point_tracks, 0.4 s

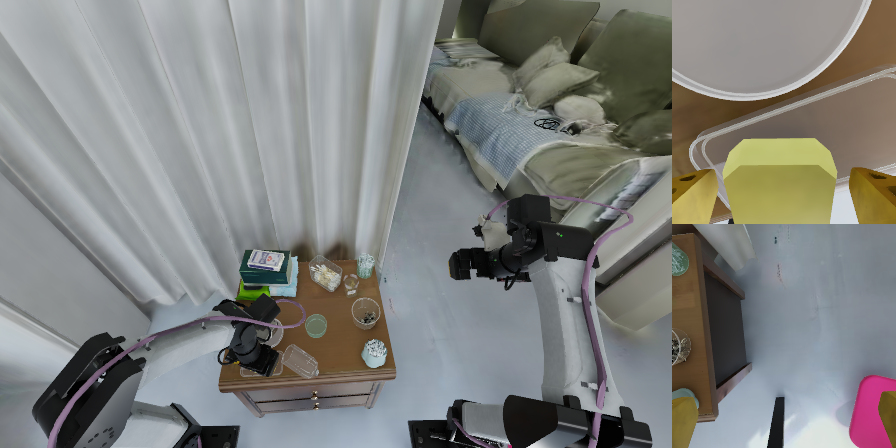R 329 107 643, -2 33 95, 100 1 2, 94. L -216 373 748, -2 71 71, 95 23 -20, 68. Camera 822, 2 -70 -71
0: (510.1, 260.0, 0.530)
1: (453.7, 270.3, 0.642)
2: (502.9, 270.9, 0.644)
10: (246.1, 345.4, 0.663)
11: (270.4, 368.6, 0.739)
12: (241.0, 357.7, 0.757)

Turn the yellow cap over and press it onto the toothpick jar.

10: (246.1, 345.4, 0.663)
11: (265.7, 366.9, 0.742)
12: (245.5, 359.4, 0.754)
